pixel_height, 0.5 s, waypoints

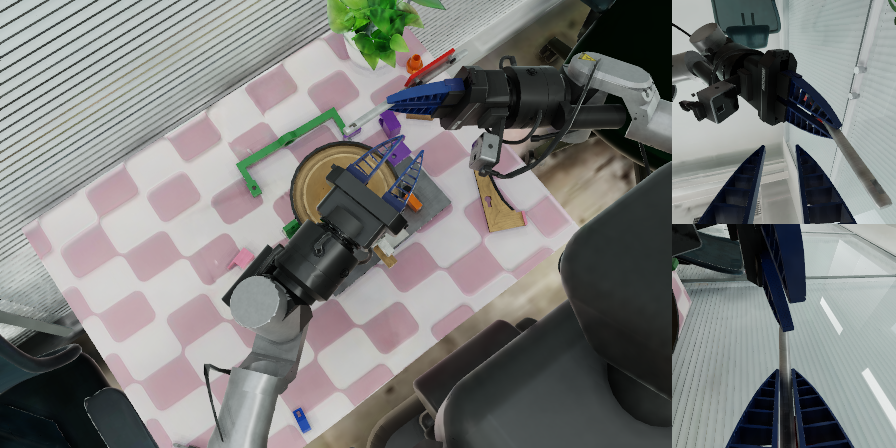R 80 802 381, -97 -19 -14, 19 -98 3, 12. L 94 796 306, 63 -9 77, -77 0 63, 30. Camera 1120, 0 97 25, 100 0 0

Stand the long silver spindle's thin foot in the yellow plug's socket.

R377052324524522513488 L350097323470514442501
